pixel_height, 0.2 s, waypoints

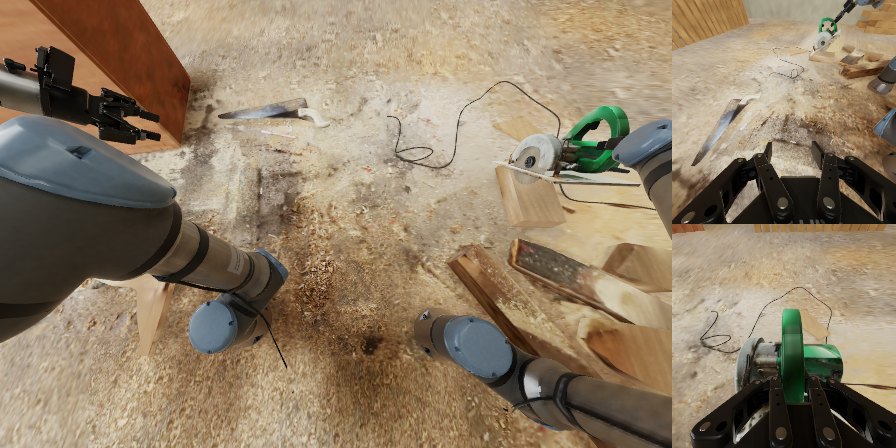R 701 456 385, 2 80 60, 100 0 -4, 31. L -472 409 425, 67 71 24, 33 0 -94, 65. Camera 765, -2 93 35, 100 2 0

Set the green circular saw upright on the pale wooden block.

R609152301500500500470 L157128356500500500501
